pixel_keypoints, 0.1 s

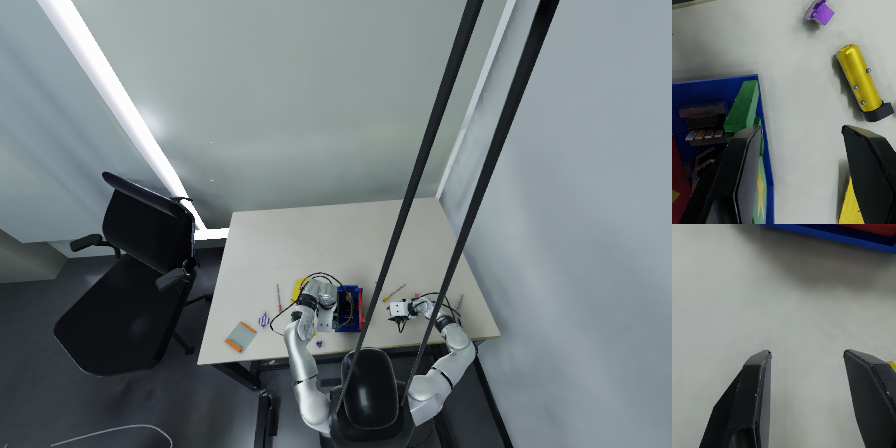R 214 355 1060, -63 38 67, -7 -90 44, 32. L -37 344 970, -4 72 70, -99 -10 4, 39. Camera 1094, -2 -65 -76

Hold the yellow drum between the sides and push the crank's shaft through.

R586626484565638504562623493 L482612522475641508488639519
